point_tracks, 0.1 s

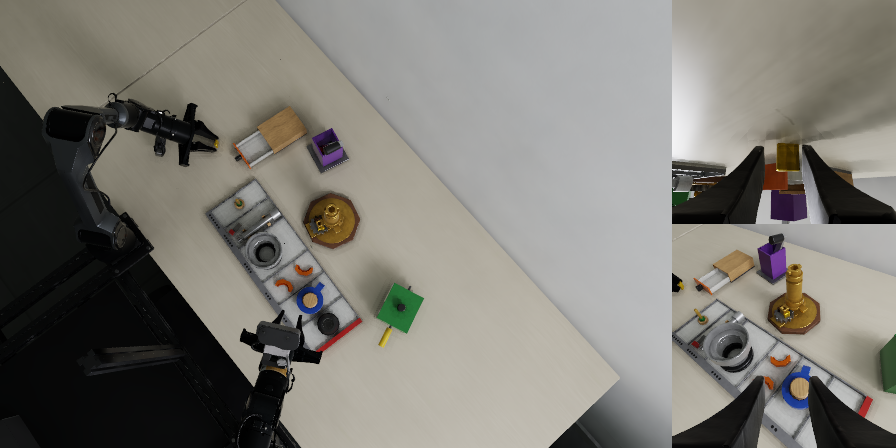R -95 199 1135, 19 -61 77, 96 28 -1, 31. L -328 -212 1438, 68 20 71, 8 -98 20, 27. Camera 1387, 0 -20 -98
0: (274.4, 366.6, 1.042)
1: (278.5, 316.3, 1.135)
2: (301.9, 323.2, 1.134)
10: (170.4, 128.5, 1.353)
11: (212.3, 134.8, 1.443)
12: (210.0, 151.8, 1.433)

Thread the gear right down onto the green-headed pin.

0: (277.1, 343.5, 1.063)
1: (281.2, 297.3, 1.159)
2: (305.7, 306.7, 1.160)
10: (167.7, 124.7, 1.327)
11: (211.2, 131.2, 1.414)
12: (207.9, 148.8, 1.408)
